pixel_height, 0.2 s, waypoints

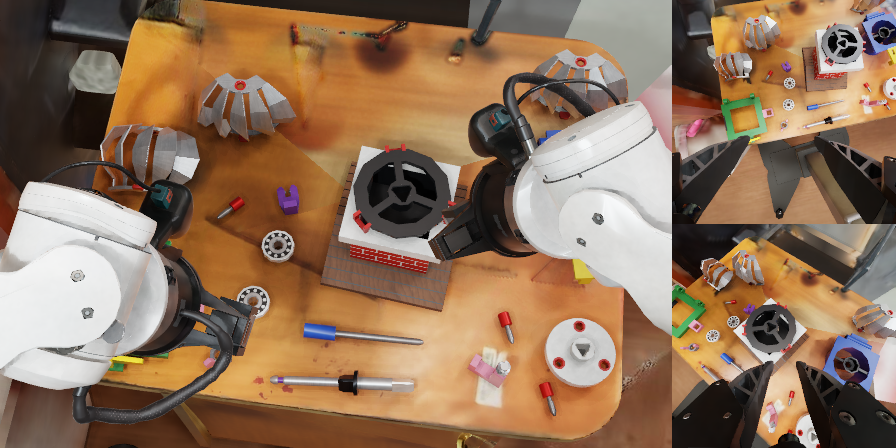R 122 766 330, -24 90 35, 86 2 51, 31. L -126 734 234, 12 96 25, 94 -3 -33, 82. Camera 924, 0 92 39, 100 0 0

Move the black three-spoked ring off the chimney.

R472200153503497500499 L181310191500500500500
